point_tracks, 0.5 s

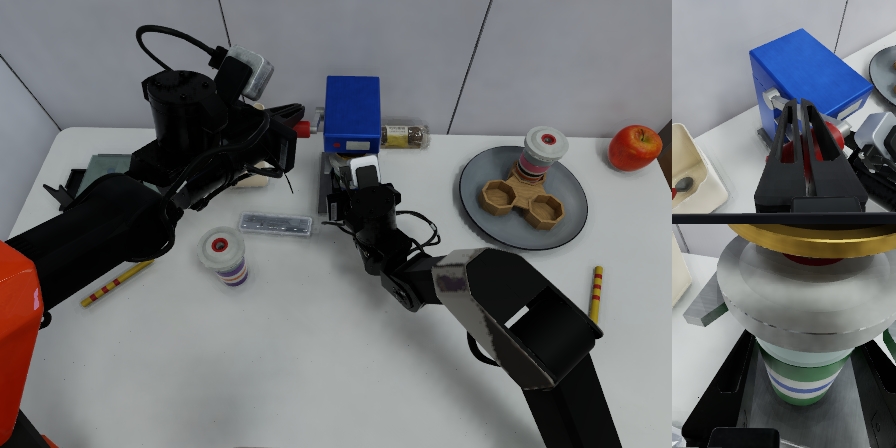R 24 -88 729, -22 -71 67, 97 -19 11, 52. L -50 -145 545, 57 -52 64, 80 51 -30, 3. Camera 656, 0 -50 -86
0: (368.7, 222.7, 0.650)
1: (329.3, 176.8, 0.725)
2: (369.9, 169.2, 0.734)
10: (229.0, 149.3, 0.469)
11: (304.3, 115.0, 0.542)
12: (290.3, 107.2, 0.549)

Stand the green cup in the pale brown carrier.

0: (369.3, 255.5, 0.615)
1: (340.0, 201.4, 0.693)
2: (358.7, 197.7, 0.697)
10: (225.4, 146.1, 0.463)
11: (302.0, 108.4, 0.532)
12: (288.3, 100.8, 0.539)
